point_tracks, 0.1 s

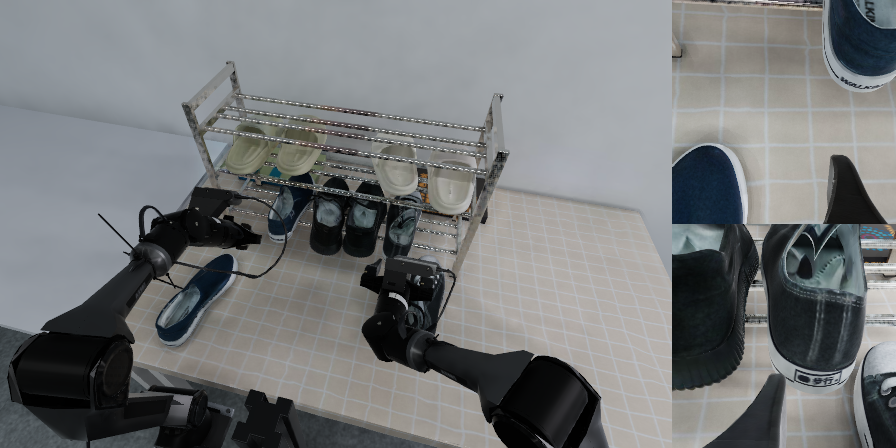R 142 99 776, 29 -40 87, 96 17 -24, 87. L -208 28 797, 23 11 97, 96 14 -25, 33. Camera 789, 0 -67 -74
0: (392.6, 301.2, 0.671)
1: (376.6, 264.1, 0.789)
2: (425.6, 274.1, 0.763)
10: (213.5, 231.7, 0.681)
11: (254.3, 238.0, 0.790)
12: (233.4, 234.5, 0.803)

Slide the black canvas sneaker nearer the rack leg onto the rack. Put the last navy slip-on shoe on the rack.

0: (394.4, 314.1, 0.656)
1: (377.5, 274.4, 0.774)
2: (428.2, 285.5, 0.749)
10: (199.5, 242.1, 0.666)
11: (243.2, 247.8, 0.775)
12: (221.6, 243.7, 0.788)
